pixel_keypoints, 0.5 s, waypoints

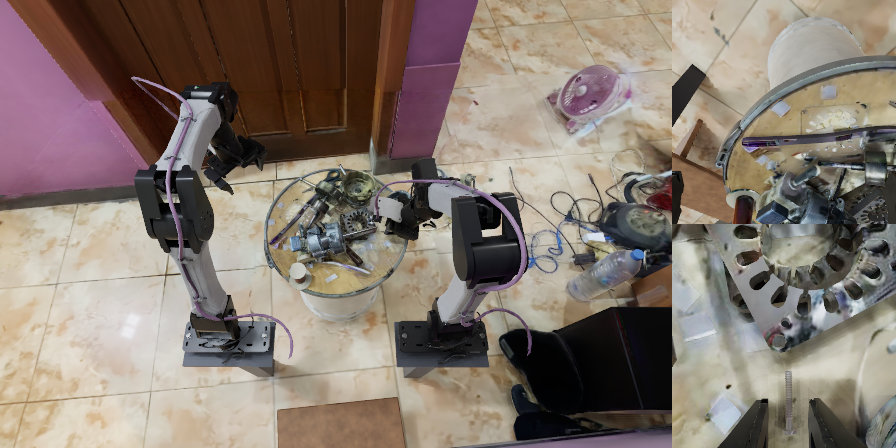R 139 12 1029, -44 33 84, 16 -89 43, 17. L -223 -111 959, 15 52 84, 69 -66 29, 89. Camera 968, -2 -45 -89

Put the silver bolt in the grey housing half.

R579488515551522512553500516 L391382499427410501391455499
